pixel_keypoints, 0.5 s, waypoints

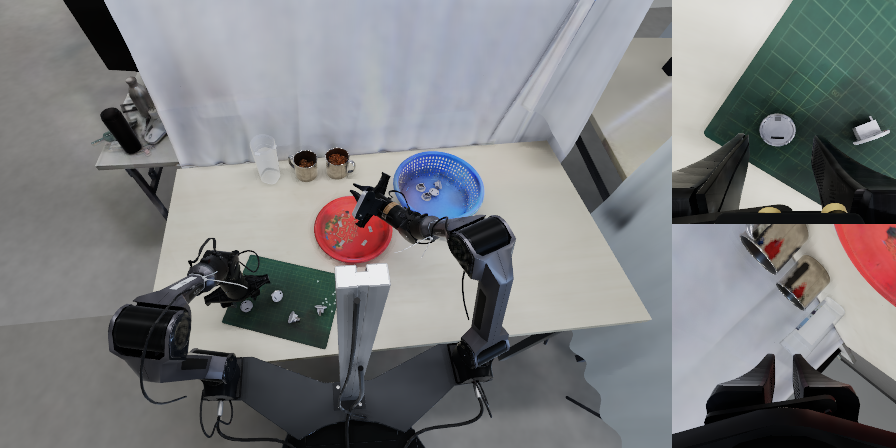R 58 -99 1013, -61 -49 62, -43 86 26, 16. L -250 203 948, -1 52 85, 93 -31 20, 49. Camera 972, 0 -53 -85

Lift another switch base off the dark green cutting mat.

R548478498521442497517454495 L398589501422608501394622499
